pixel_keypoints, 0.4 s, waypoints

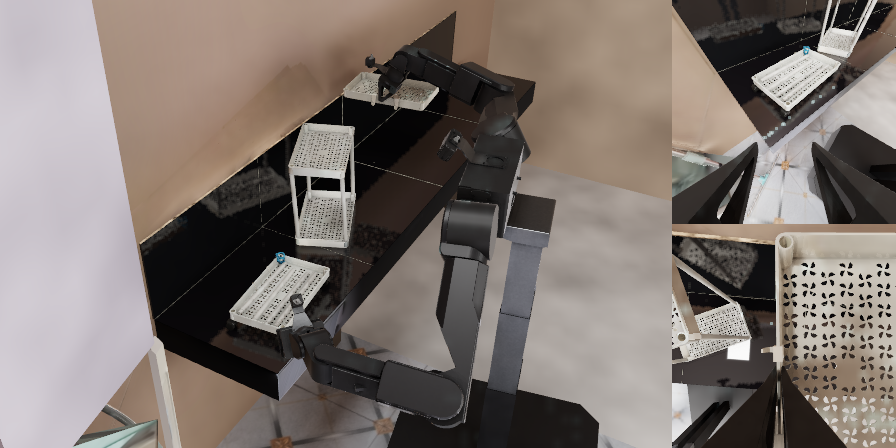R 149 -410 2468, -38 65 65, 42 -51 75, 4. L -98 262 1793, -30 0 95, 93 -21 30, 59. Base. Camera 1380, 0 -83 -56

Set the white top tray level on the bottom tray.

R557260477540306477541304475 L472675500476657501442672499 B500500500
